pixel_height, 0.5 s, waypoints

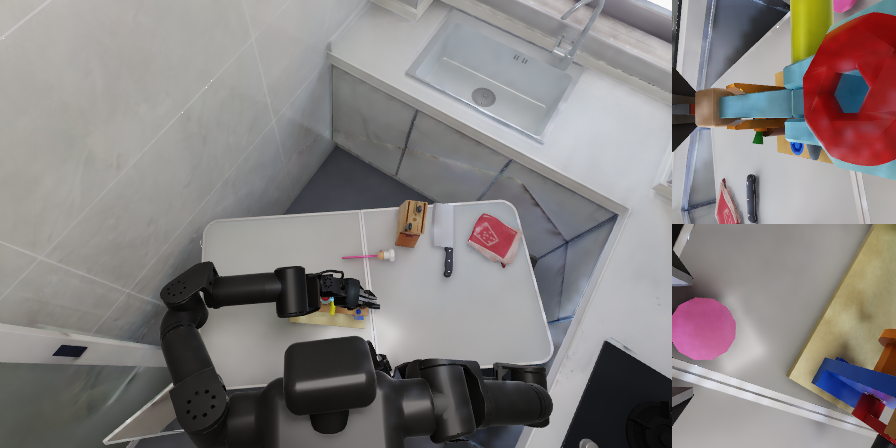R 100 1310 17, -16 92 35, 90 -1 44, 73. L 99 1152 194, 74 67 -9, 13 -1 99, 6. Camera 1373, 0 93 35, 100 0 0

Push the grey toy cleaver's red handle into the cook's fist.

R369364063500500500501 L368300219500500500494
